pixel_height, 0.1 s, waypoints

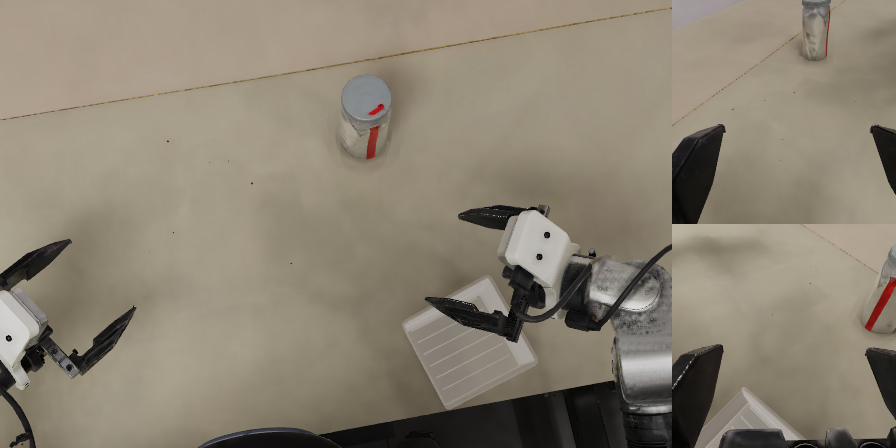R 109 849 212, -85 42 31, 36 5 93, 82. L -222 861 194, 66 27 71, 71 11 -70, 82. Camera 981, 0 96 28, 100 0 0

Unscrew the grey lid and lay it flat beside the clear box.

R444234133495508491500
